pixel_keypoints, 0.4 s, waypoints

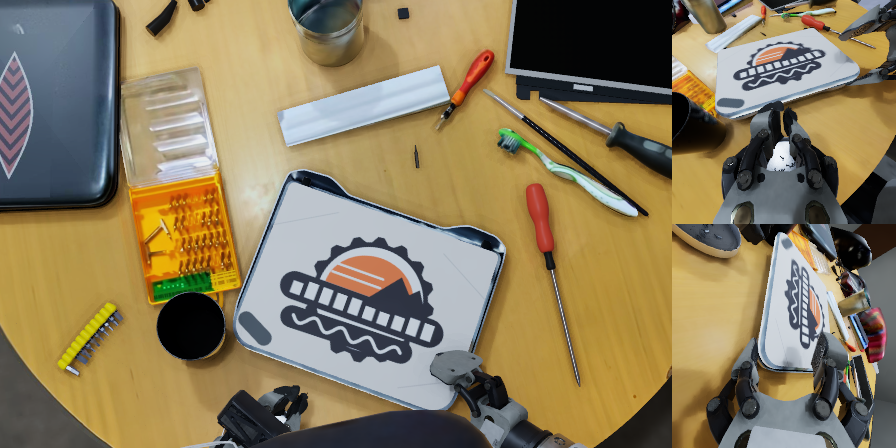R 109 185 1178, -73 -45 51, 20 -86 -47, 76. L -47 198 1172, 57 -64 52, 78 61 -10, 0. Camera 1248, 0 -21 -98

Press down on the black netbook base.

R690817468591774469612677469 L395871504467769504453752504
